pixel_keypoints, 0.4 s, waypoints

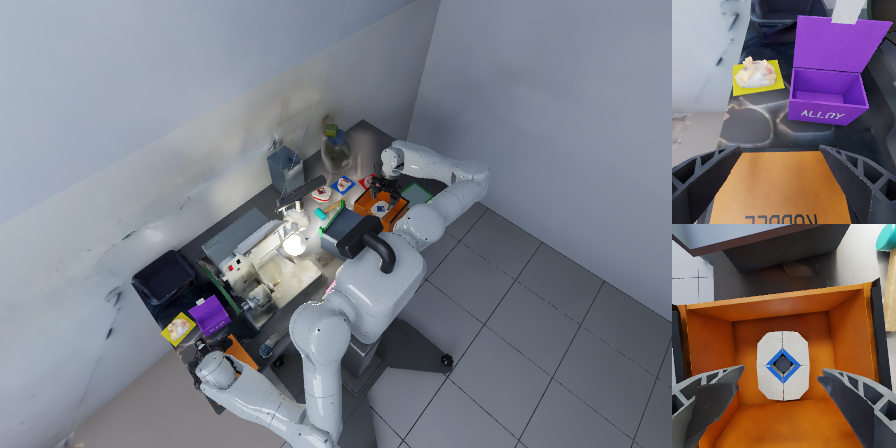R 204 -98 1460, -14 68 72, -69 -59 43, 79. L -437 428 1141, -44 4 90, 73 -56 38, 79. Camera 1260, 1 -56 -83

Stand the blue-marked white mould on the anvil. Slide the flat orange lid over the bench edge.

R551439505554478505538461505 L379700510387670509362701508
